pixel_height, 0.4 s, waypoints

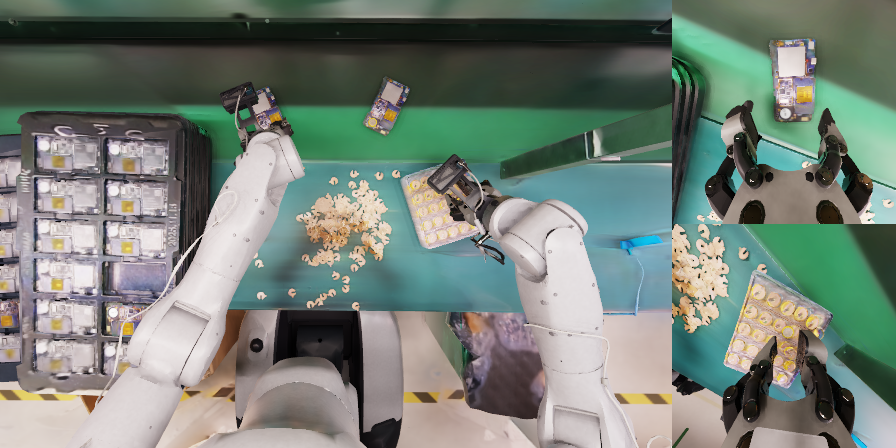R 244 754 53, -26 90 34, 71 -6 71, 27. L -168 817 201, -21 86 46, 92 1 39, 83. Camera 854, -1 100 -2, 100 1 0

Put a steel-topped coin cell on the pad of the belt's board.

R453192096500500500499 L269129029499498499499
